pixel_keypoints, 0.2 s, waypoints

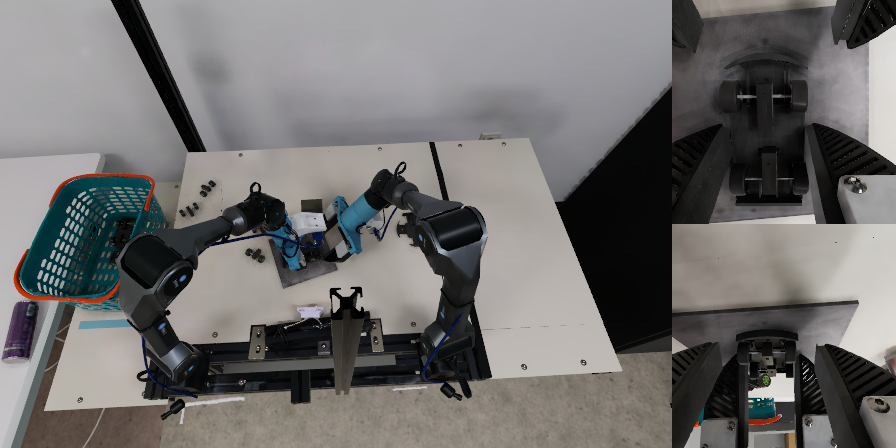R -28 53 983, -59 55 59, 25 82 -51, 67. L -97 78 993, 21 45 87, 25 83 -49, 49. Camera 1061, -1 -50 -86

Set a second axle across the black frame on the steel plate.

R522484485489501488497547484 L448516500465559503461531497
